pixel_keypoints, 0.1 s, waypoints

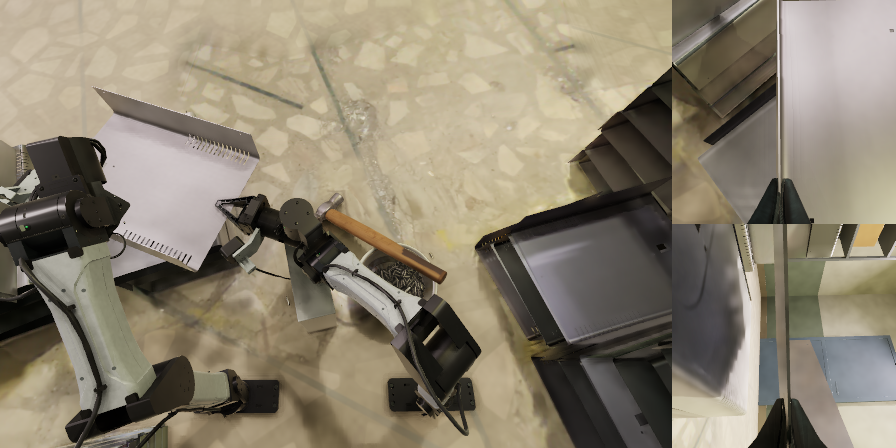R -224 -35 646, -94 -33 12, 1 -38 -92, 3. L -428 0 562, -63 6 77, 36 -86 36, 2. Camera 881, -1 -40 -92

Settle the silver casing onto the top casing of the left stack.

R443507531395489556387474528 L245481458242474457237487464
